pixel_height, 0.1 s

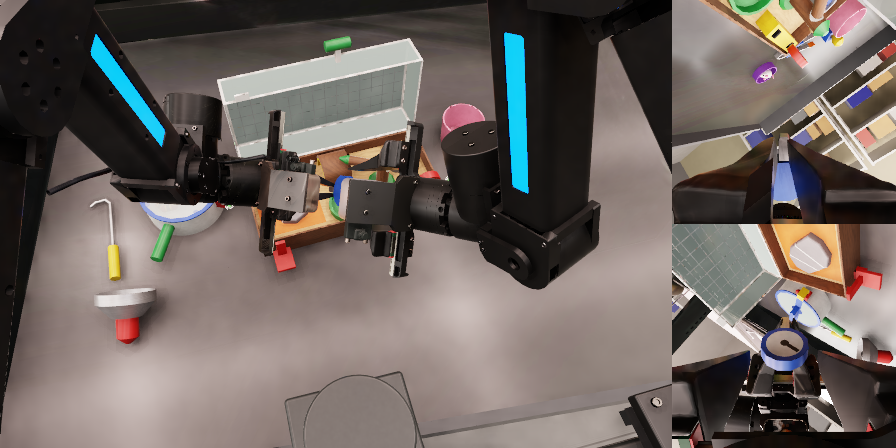R 23 509 322, -72 51 47, -10 59 -80, 54. L -11 538 346, 87 44 20, 10 -57 81, 8. Camera 713, 0 88 48, 100 0 0

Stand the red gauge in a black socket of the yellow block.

R352194199499500500501 L328189175500500500492
